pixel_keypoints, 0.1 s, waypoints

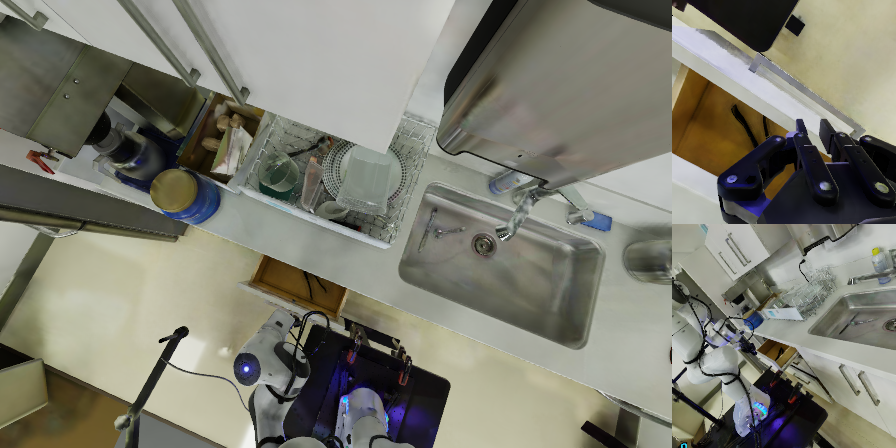R -177 344 881, 7 6 100, -97 22 5, 22. Camera 929, 0 -16 -99

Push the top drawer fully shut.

R437673550454651541443654544
